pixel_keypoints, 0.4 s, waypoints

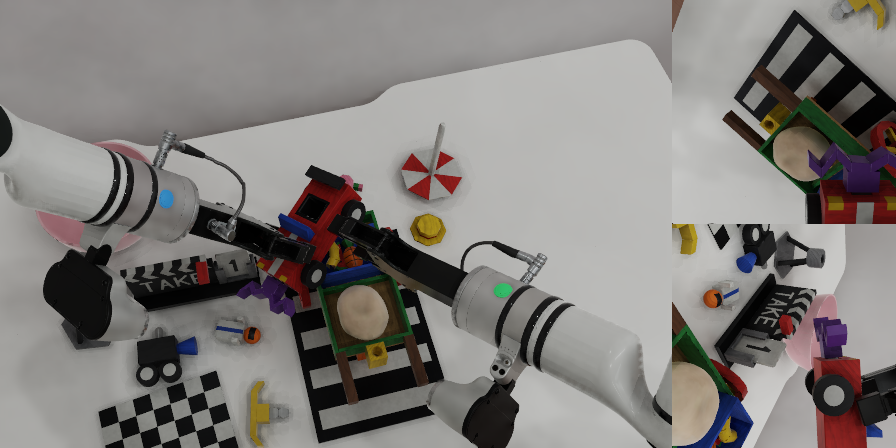R 20 16 670, -69 -34 64, -48 -45 -76, 46. L -52 18 681, 60 21 77, -70 -33 63, 48. Camera 804, 0 -46 -89

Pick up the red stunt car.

R582574539505526531475485538 L356486500439520480455533520
